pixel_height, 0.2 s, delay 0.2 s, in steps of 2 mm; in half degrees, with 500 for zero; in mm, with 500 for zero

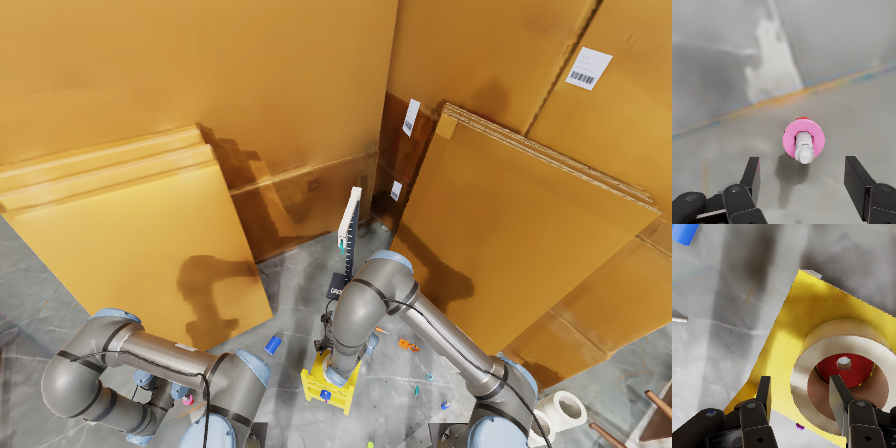R -19 1264 455, -20 98 -8, 96 21 15, 42. L -665 1449 330, 7 100 -1, -98 7 -19, 59. Camera 1576, 1 72 70, 100 -2 0

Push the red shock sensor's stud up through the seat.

R305337175496440530501 L177399071494437458501
